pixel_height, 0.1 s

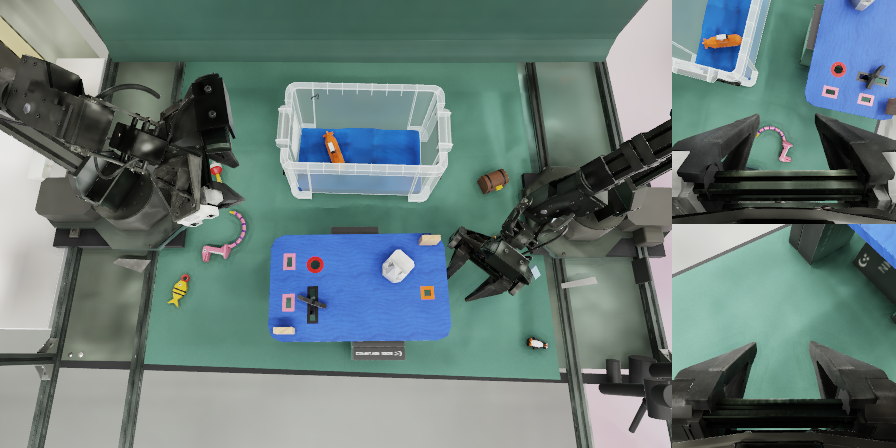R 228 828 127, -53 63 -57, -78 -11 61, 52. L -150 538 236, 50 86 11, 23 -1 -97, 52. Camera 873, -1 95 30, 100 1 0

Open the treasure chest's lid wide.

R456286050508506497501 L219172325500505506501
